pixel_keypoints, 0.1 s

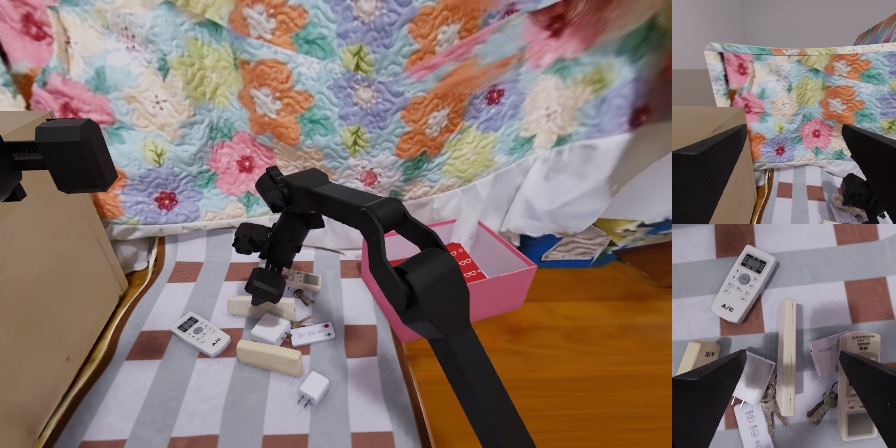R -143 118 711, -45 73 51, 9 -53 84, 86. L -304 -94 368, -12 -57 81, 99 -6 11, 86. Camera 569, 0 -84 -55

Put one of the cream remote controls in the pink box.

R448529503417623501430569501 L129448513260361511151366514
